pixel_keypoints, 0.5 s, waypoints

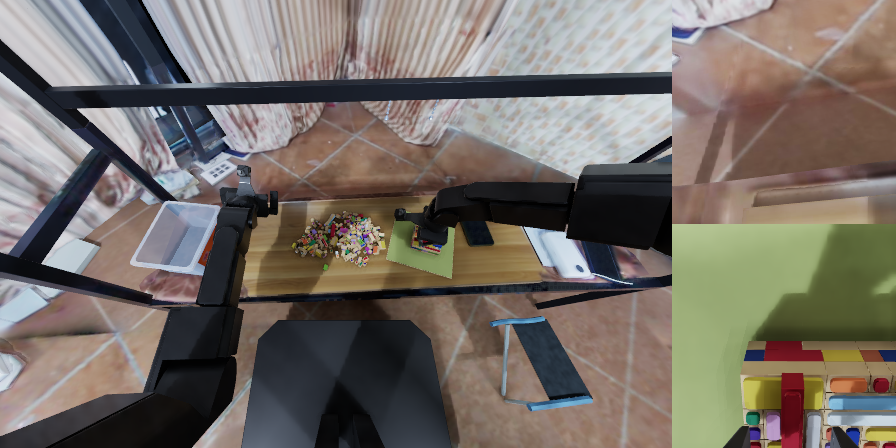R 258 43 629, 2 50 87, 31 -83 47, 30. L -239 -92 636, -8 -49 87, 99 6 12, 99. Base. Camera 622, -1 -50 -87

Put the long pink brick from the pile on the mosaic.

R595468449575514462585492459 L409480499439456499402452500 B500500499
